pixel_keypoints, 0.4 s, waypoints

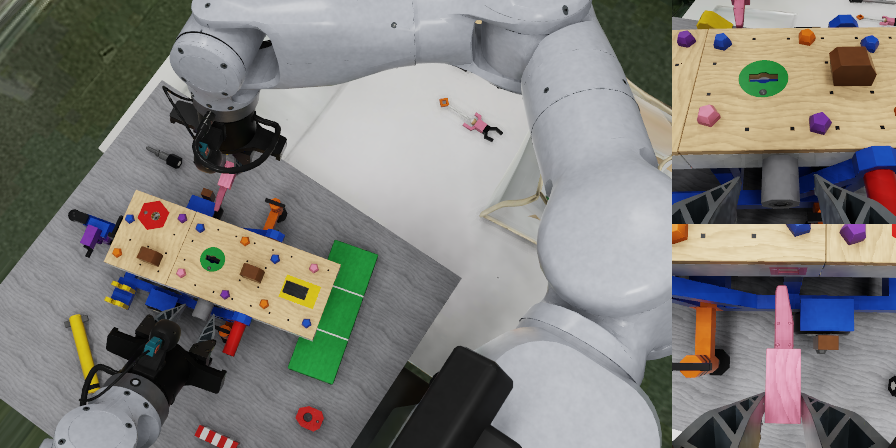R -136 -74 1038, -10 46 89, -94 -34 7, 15. L -174 119 1000, 25 -49 84, 94 34 -8, 37. Camera 1240, 0 -23 -97

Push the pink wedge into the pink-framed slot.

R393336500402419501388411500 L323726512387648510343623511
